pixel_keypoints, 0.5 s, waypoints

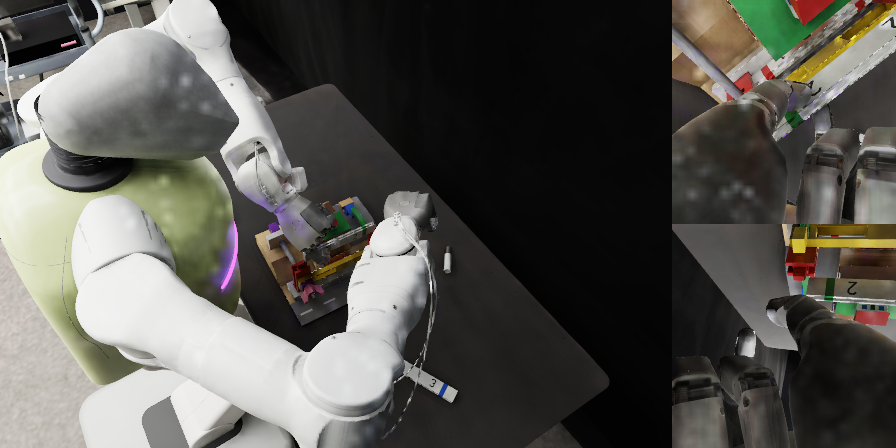R 137 -9 1013, 20 19 96, -35 93 -11, 21, tips -40 -78 198, -37 -105 196, -20 -74 103, 1 -77 96, 20 -84 87. L -31 54 1067, 43 34 84, 63 56 -55, 8, tips -40 84 194, -39 100 194, -20 74 102, 0 76 96, 18 82 86. Camera 1023, 0 -60 -80

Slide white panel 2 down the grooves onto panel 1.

R561475500568478501561509500t500500500i500501500 L459513506489543507484536503t500500500
